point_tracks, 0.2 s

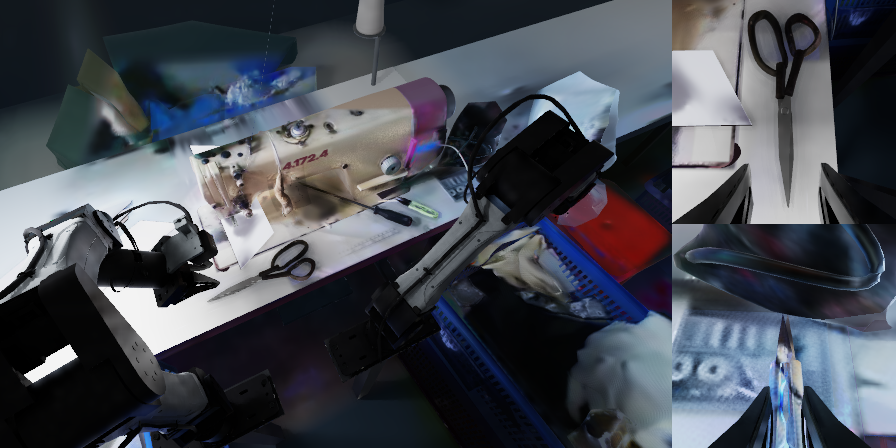R 360 -95 859, -37 -27 89, 88 -42 23, 19. L -230 90 654, 57 17 80, 46 75 -48, 40. Camera 703, 0 -53 -85
0: (531.1, 193.7, 0.752)
1: (481.7, 187.3, 0.855)
2: (494.7, 180.7, 0.864)
10: (141.0, 269.3, 0.557)
11: (212.9, 287.7, 0.639)
12: (203.3, 260.7, 0.668)

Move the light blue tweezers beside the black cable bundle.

0: (527.8, 195.6, 0.761)
1: (479.2, 189.2, 0.863)
2: (490.0, 184.0, 0.872)
10: (140.9, 269.2, 0.557)
11: (212.8, 287.6, 0.639)
12: (203.3, 260.6, 0.668)
